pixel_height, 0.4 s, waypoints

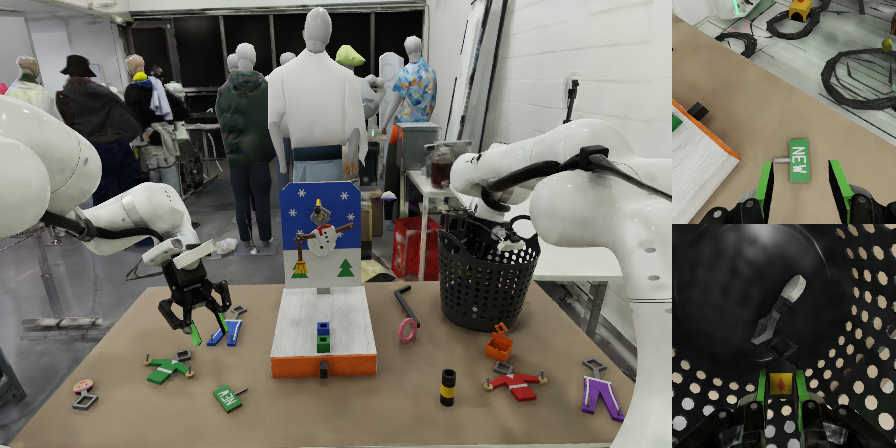R 342 505 1004, -19 98 -1, -85 -17 -49, 25. L -258 473 691, 46 70 -55, -76 -1 -65, 48. Camera 611, -1 34 94, 100 2 0

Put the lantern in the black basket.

R465289050495500500475 L211334137500500500499
